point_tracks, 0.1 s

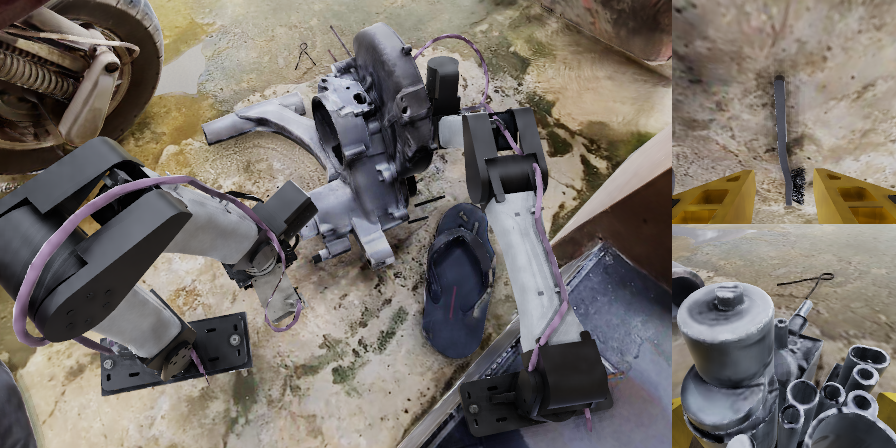R 64 -275 1030, -83 -33 45, 49 -82 29, 93. L -122 67 817, -6 21 98, -86 49 -16, 30. Camera 899, -1 -34 -94
0: (418.1, 106.0, 0.975)
1: (353.6, 113.4, 1.013)
2: (379.0, 73.4, 1.046)
10: (255.8, 253.7, 0.700)
11: (249.6, 272.0, 0.813)
12: (276.0, 256.9, 0.821)

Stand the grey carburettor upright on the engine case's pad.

0: (418.2, 105.5, 0.975)
1: (354.4, 111.7, 1.013)
2: (378.3, 74.2, 1.044)
10: (255.7, 253.9, 0.700)
11: (249.2, 272.3, 0.813)
12: (276.0, 256.9, 0.822)
